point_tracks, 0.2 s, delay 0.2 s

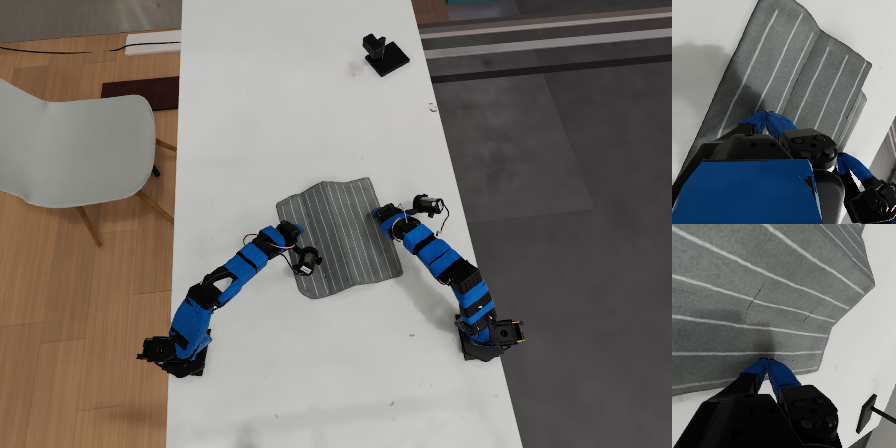R 92 -36 868, -38 -27 89, -44 -79 -43, 0. L -82 5 854, 42 -26 87, 46 -77 -45, 0. Camera 834, 0 -32 -95
0: (399.3, 222.3, 0.762)
1: (374.8, 212.7, 0.872)
2: (371.7, 206.2, 0.864)
10: (274.2, 240.8, 0.750)
11: (304.1, 222.8, 0.850)
12: (300.7, 229.0, 0.859)

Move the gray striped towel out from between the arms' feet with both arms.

0: (401.1, 216.4, 0.760)
1: (377.1, 207.8, 0.871)
2: (374.0, 201.2, 0.863)
10: (272.8, 233.4, 0.747)
11: (302.3, 216.5, 0.848)
12: (298.9, 222.9, 0.856)
